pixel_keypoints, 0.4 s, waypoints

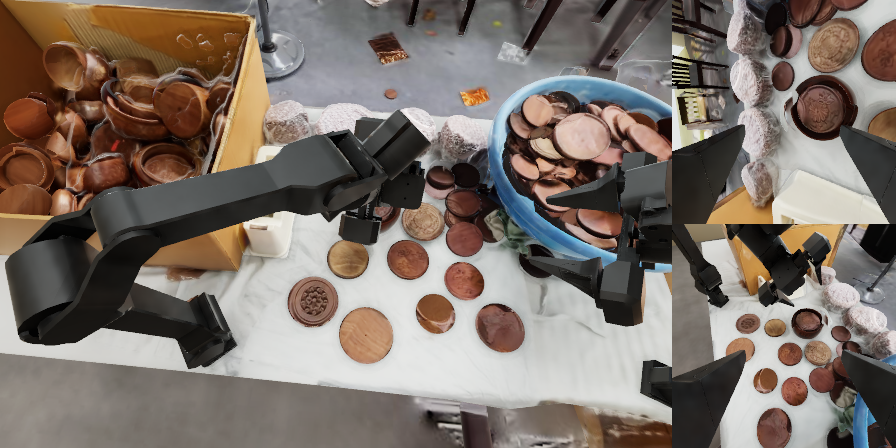R 256 7 405, -69 -4 72, 46 -79 40, 86. L 67 -74 581, 29 -16 95, -15 97 20, 86. Camera 657, 1 -44 -90

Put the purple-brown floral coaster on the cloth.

R854519500 L525474618527499599544420594
